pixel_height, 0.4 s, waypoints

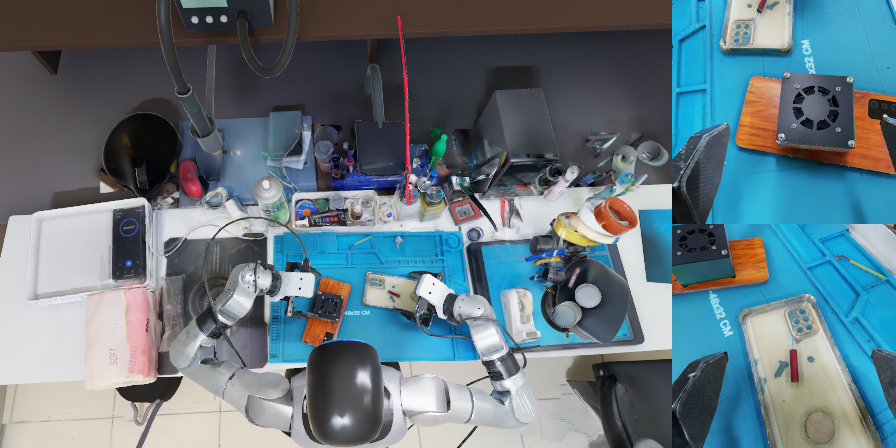R 162 992 202, -74 57 36, 44 0 90, 82. L -41 979 193, 75 66 -7, -12 3 -99, 82. Camera 1068, 0 94 35, 100 -1 0

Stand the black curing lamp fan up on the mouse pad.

R400292067501493499500 L326301075497514506500
